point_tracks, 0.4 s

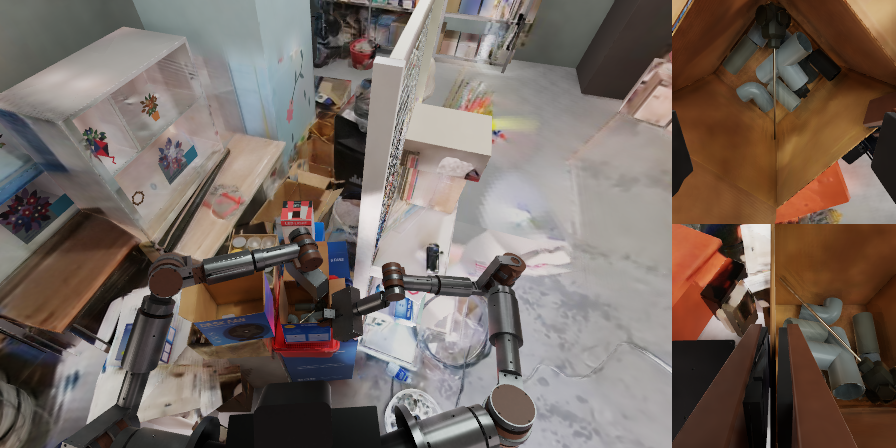R -42 317 1051, -72 43 54, -3 -80 60, 3. L -88 210 1036, 1 63 78, 71 55 -45, 72. Camera 1453, 0 -62 -78
0: (350.8, 311.8, 0.986)
1: (323.0, 326.2, 1.044)
2: (322.9, 319.1, 1.058)
10: (305.3, 270.8, 0.942)
11: (318.2, 299.9, 1.015)
12: (298.8, 281.3, 1.056)

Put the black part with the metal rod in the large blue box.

0: (350.8, 311.9, 0.986)
1: (323.0, 325.7, 1.045)
2: (322.9, 319.6, 1.057)
10: (304.4, 273.2, 0.951)
11: (313.4, 298.0, 1.032)
12: (302.5, 287.7, 1.056)
